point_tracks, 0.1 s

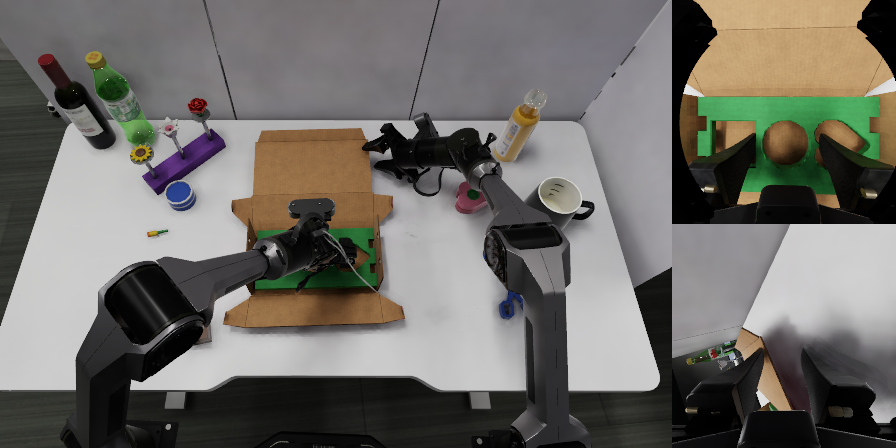R 84 -148 989, -71 -7 70, 47 69 55, 47. L -36 62 890, 0 15 99, 100 -3 1, 82. Camera 853, 0 -45 -89
0: (422.1, 153.2, 0.905)
1: (368.3, 142.9, 0.971)
2: (381.6, 166.9, 1.008)
10: (314.6, 250.1, 0.772)
11: (343.9, 255.6, 0.890)
12: (290.8, 257.0, 0.890)

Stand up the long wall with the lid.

0: (422.1, 153.2, 0.905)
1: (368.2, 142.7, 0.971)
2: (381.7, 167.1, 1.008)
10: (312.0, 257.5, 0.791)
11: (338.1, 262.2, 0.911)
12: (289.1, 263.6, 0.908)
